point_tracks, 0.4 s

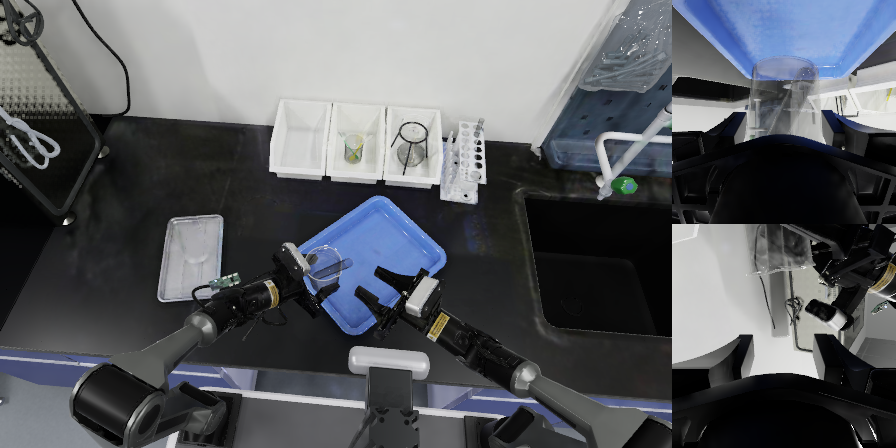R 67 110 772, -80 -49 34, -60 61 -52, 45. L -30 107 887, 73 -19 66, -57 -69 43, 69. Camera 975, 2 -53 -85
0: (428.0, 319.5, 0.730)
1: (381.1, 271.3, 0.789)
2: (362.0, 295.1, 0.755)
10: (276.1, 290.2, 0.808)
11: (310.7, 258.5, 0.906)
12: (333.9, 289.4, 0.868)

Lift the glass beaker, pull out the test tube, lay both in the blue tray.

0: (428.0, 319.5, 0.730)
1: (381.1, 271.4, 0.789)
2: (362.0, 295.0, 0.755)
10: (275.6, 285.6, 0.801)
11: (310.3, 252.7, 0.896)
12: (333.5, 281.6, 0.861)
